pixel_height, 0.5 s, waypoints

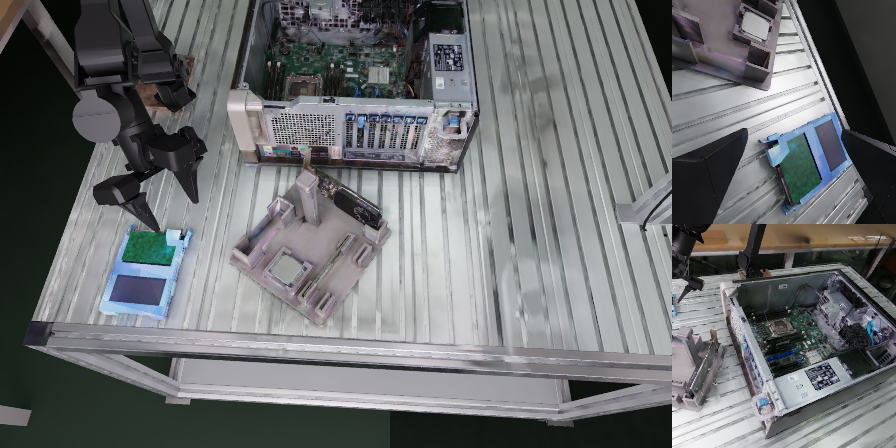R -264 643 356, 28 77 -57, -44 -42 -79, 86. Camera 749, 0 89 46, 100 0 0

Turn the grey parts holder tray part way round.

R232179160555584472477
